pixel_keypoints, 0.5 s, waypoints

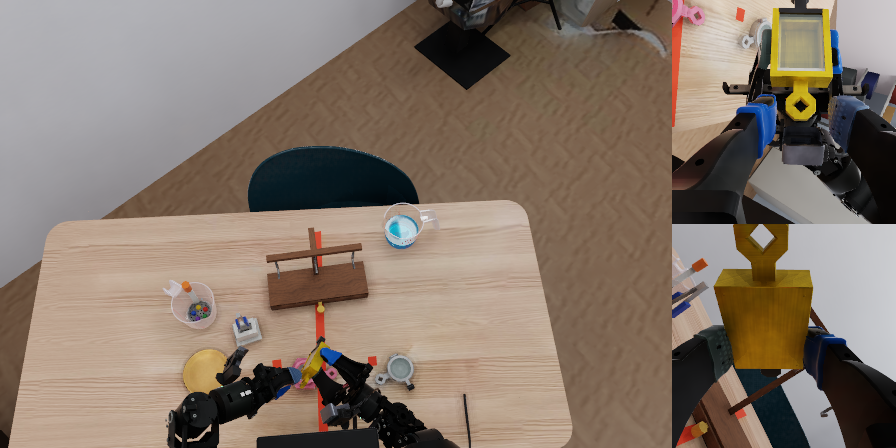R -31 255 1117, -73 -68 6, 49 -58 -65, 46. L -82 277 1060, 75 -9 65, 49 -58 -65, 36. Camera 1299, -1 -44 -90

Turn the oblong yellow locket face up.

R530770500482706487486700514 L405763509469726509456743506
